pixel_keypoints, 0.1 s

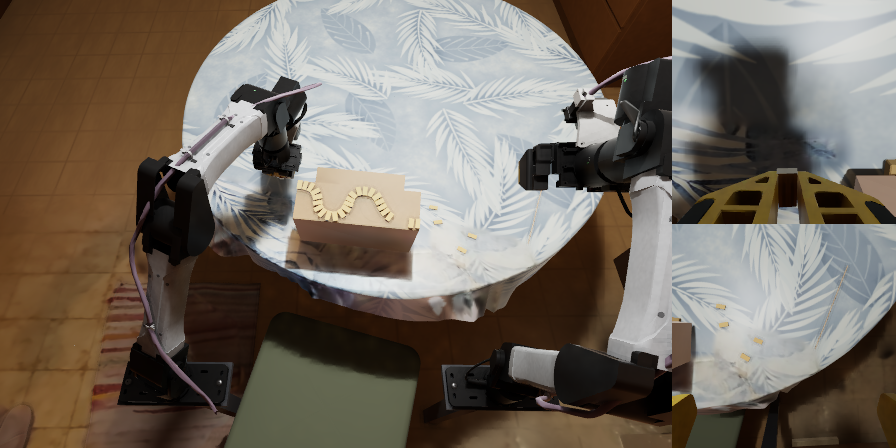R 354 -79 639, 5 -1 100, 100 0 -5, 94. L -122 -116 931, 0 35 94, 99 16 -6, 8. Camera 841, -2 -49 -87

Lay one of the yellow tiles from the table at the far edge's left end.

R773409500 L440362435456404446448399448
